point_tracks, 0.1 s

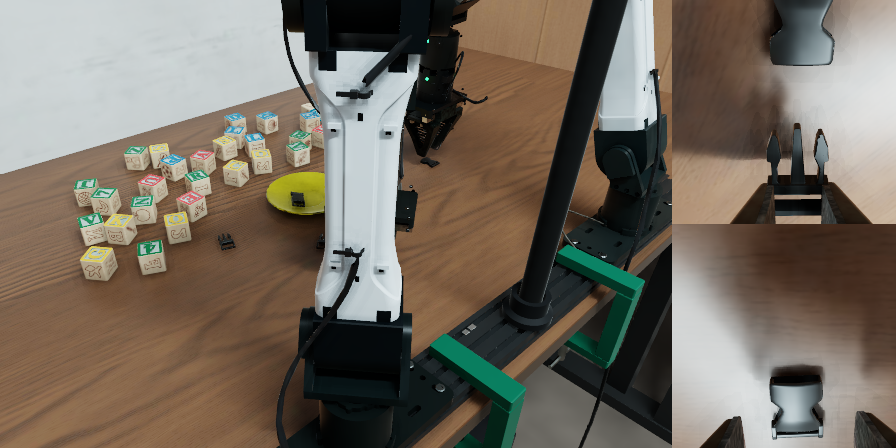R 159 -134 948, 0 82 57, 70 -40 59, 38. L 40 47 684, -2 85 53, 98 12 -15, 18. Camera 456, 0 -83 -56
0: (436.0, 78.1, 0.880)
1: (418.2, 151.4, 0.931)
2: (438.4, 140.6, 0.965)
10: (373.6, 175.4, 0.620)
11: (383.6, 263.9, 0.681)
12: (353.5, 260.0, 0.687)

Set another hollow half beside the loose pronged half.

0: (437.7, 85.9, 0.885)
1: (420.7, 158.8, 0.934)
2: (440.8, 148.5, 0.967)
10: (373.5, 180.3, 0.625)
11: (376.6, 266.9, 0.687)
12: (360.8, 264.7, 0.690)
